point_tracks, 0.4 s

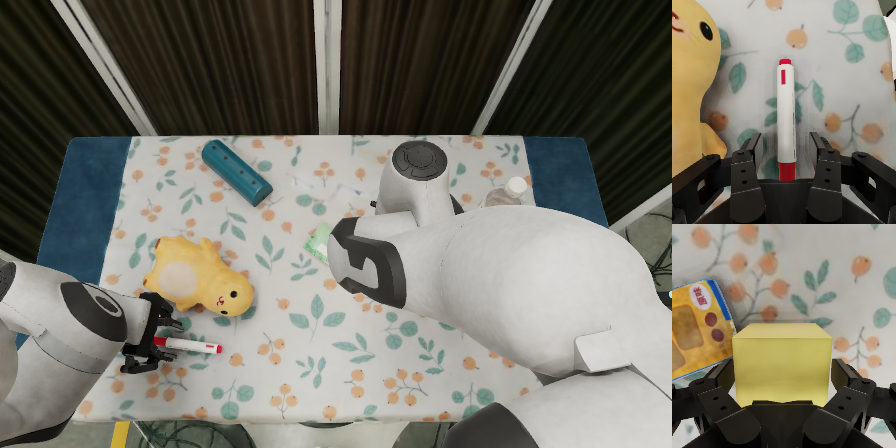R 107 50 876, 1 40 92, -33 86 -38, 85. L -299 211 831, 34 41 84, -13 91 -39, 42. Camera 876, 0 -40 -92
0: (399.6, 225.3, 0.766)
1: (399.7, 226.6, 0.896)
2: (383.9, 275.4, 0.856)
10: (121.9, 326.1, 0.730)
11: (166.0, 358.6, 0.819)
12: (175.3, 323.7, 0.843)

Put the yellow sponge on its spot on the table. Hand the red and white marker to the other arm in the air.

0: (398.9, 226.8, 0.771)
1: (395.9, 237.7, 0.892)
2: (386.9, 265.4, 0.870)
10: (123.6, 326.4, 0.734)
11: (170.4, 346.8, 0.831)
12: (173.4, 335.7, 0.839)
